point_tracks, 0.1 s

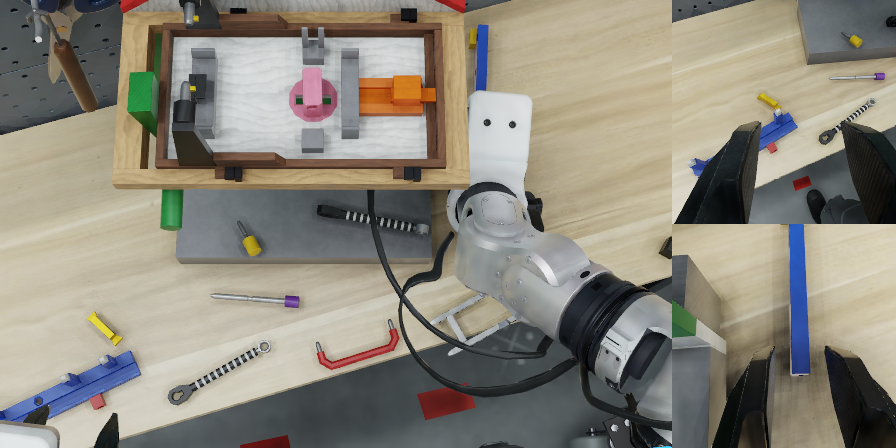R 128 -64 819, 5 -50 87, 100 7 -2, 28. L -184 141 639, 9 -60 80, 99 10 -4, 45. Camera 791, 0 -26 -96
0: (490.3, 217.7, 0.715)
1: (451.2, 150.6, 0.819)
2: (504.6, 154.4, 0.818)
10: (11.0, 578.8, 0.544)
11: (120.3, 429.2, 0.638)
12: (30.0, 418.9, 0.641)

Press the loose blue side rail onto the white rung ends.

0: (490.9, 218.1, 0.715)
1: (466.5, 152.1, 0.819)
2: (488.7, 153.5, 0.819)
10: (11.0, 578.7, 0.544)
11: (120.3, 429.1, 0.638)
12: (29.7, 418.9, 0.641)
